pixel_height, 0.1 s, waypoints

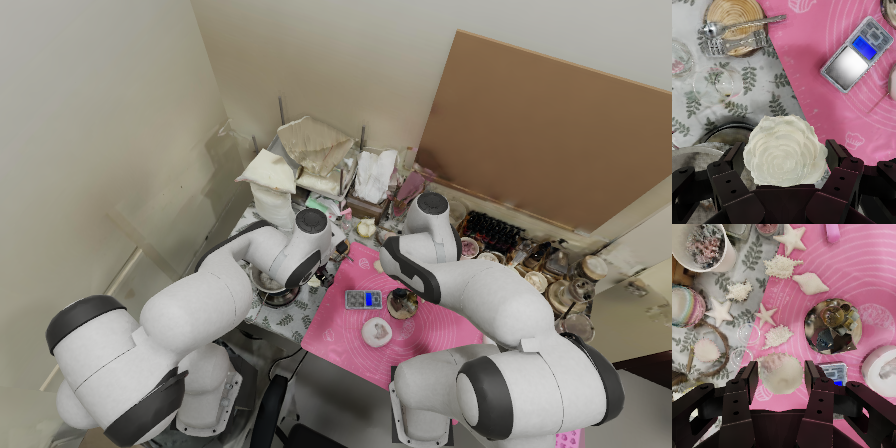R 231 1073 444, 1 100 0, -9 1 -100, 42. L -41 1066 394, -1 100 0, 66 1 -75, 71. Camera 1244, 2 89 46, 100 -2 0

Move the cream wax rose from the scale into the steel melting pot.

R397257186499502501499 L299270187499504499479
